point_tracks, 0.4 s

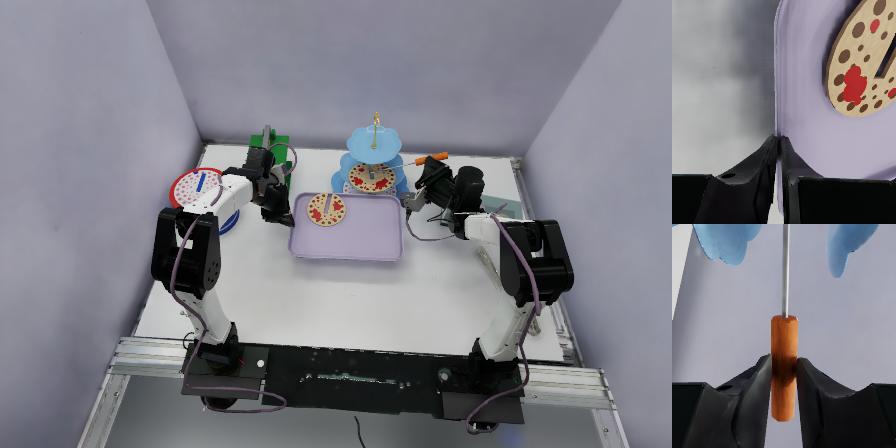R 260 -173 996, -49 -61 63, -32 -54 -78, 20. L -128 -8 992, 39 22 89, 91 -19 -36, 4. Camera 921, 1 -56 -83
0: (457.9, 185.9, 0.921)
1: (429.0, 167.5, 1.012)
2: (427.3, 158.0, 0.981)
10: (266.2, 210.0, 0.885)
11: (294.3, 220.2, 0.987)
12: (286.9, 221.8, 0.996)

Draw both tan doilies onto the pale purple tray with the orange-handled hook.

0: (461.9, 185.3, 0.920)
1: (427.7, 166.1, 0.996)
2: (427.0, 161.6, 0.980)
10: (266.2, 210.0, 0.885)
11: (293.7, 220.3, 0.988)
12: (287.5, 221.7, 0.995)
